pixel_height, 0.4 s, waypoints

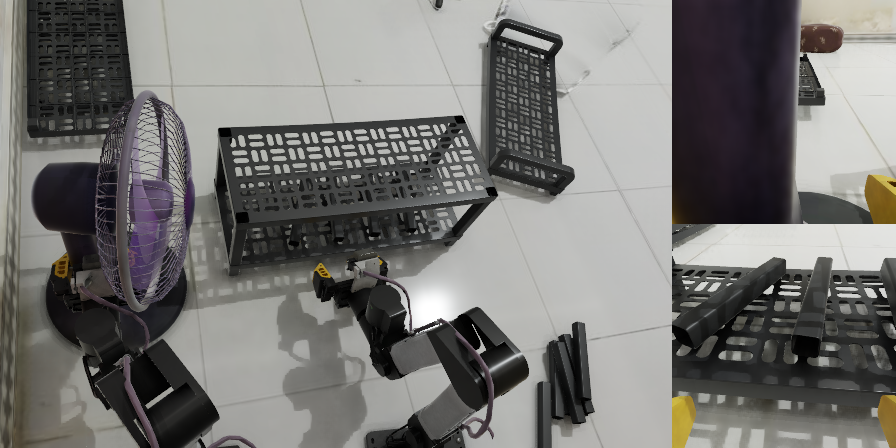R 254 1012 512, -33 26 91, 94 0 34, 94. L -212 936 437, -27 1 96, 96 0 27, 82. Camera 1093, 20 84 50, 97 -23 0

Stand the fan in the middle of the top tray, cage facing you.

R319274088504483504501 L122273153499538500459
